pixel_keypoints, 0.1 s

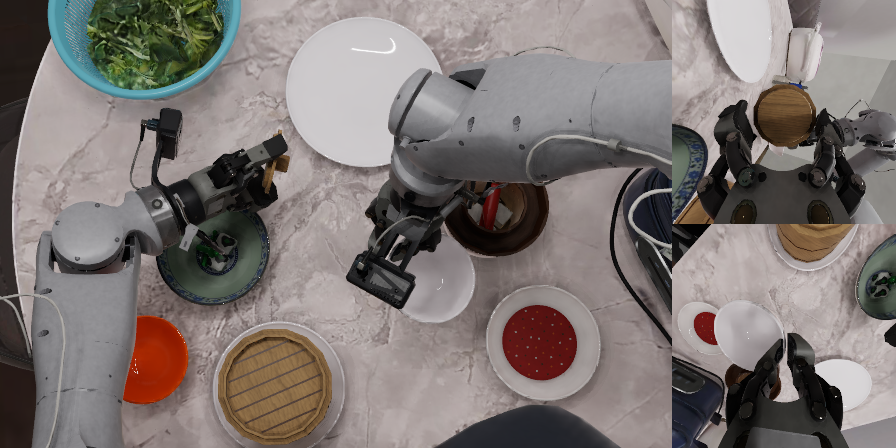R 68 34 1014, -17 56 81, -87 -47 14, 5. L -76 -77 1035, 82 -43 38, 21 -40 -89, 86. Camera 1153, 0 -22 -98

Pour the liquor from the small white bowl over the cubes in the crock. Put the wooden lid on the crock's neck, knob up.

R560506543552592539539580541 L355483500436377489446437471
